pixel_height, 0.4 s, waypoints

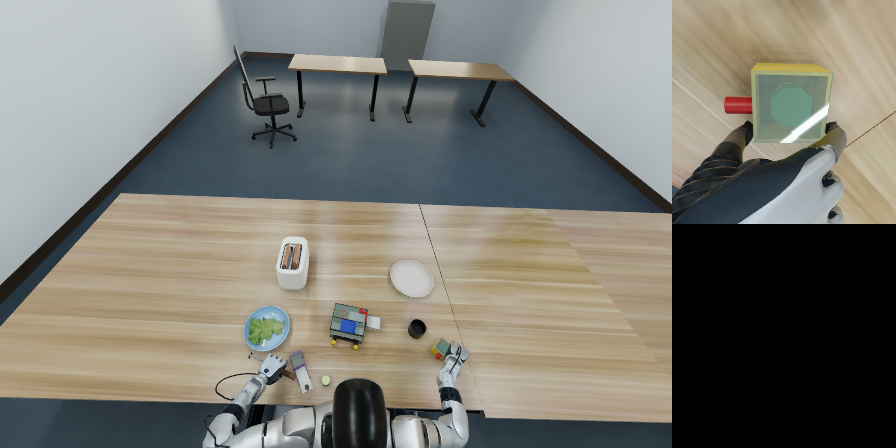R 499 1101 304, 5 100 4, 68 -6 73, 62, tips 13 62 138, 14 141 134, -5 80 89, -20 82 88, -33 86 82. L -167 1083 235, 26 96 -1, 35 -8 93, 17, tips -3 83 130, -4 114 130, 7 81 87, 20 83 85, 34 87 79. Camera 1147, 2 74 68, 100 -3 0

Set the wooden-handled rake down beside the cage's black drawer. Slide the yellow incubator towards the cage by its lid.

R442364047501477501483t500500500r500500500 L314361062499481501483i500500500
